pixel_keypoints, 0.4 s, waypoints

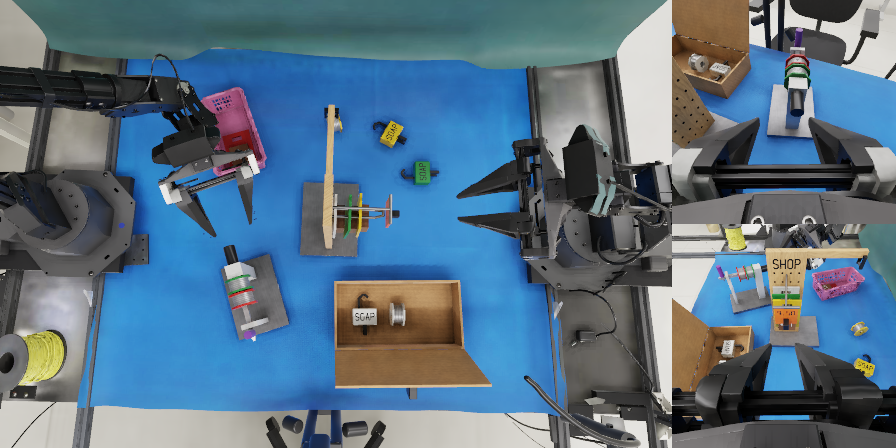R 181 -24 539, -91 7 42, 1 -98 19, 25. L -174 -3 647, 31 93 22, -93 34 -12, 55. Camera 771, 1 -19 -98

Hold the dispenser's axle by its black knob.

R733461500633496501631451499 L365407510366525500413504494
